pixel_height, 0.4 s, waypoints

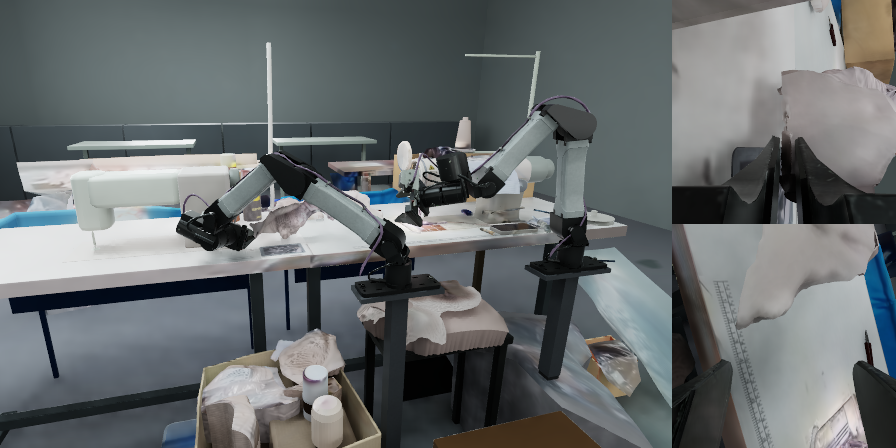R 181 289 1131, -85 26 45, 10 -77 63, 73. L -258 392 1194, 23 15 96, 32 -94 8, 9. Camera 438, 0 29 96, 100 0 0

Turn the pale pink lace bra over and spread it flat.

R398214131521490498505 L252234046500500500491
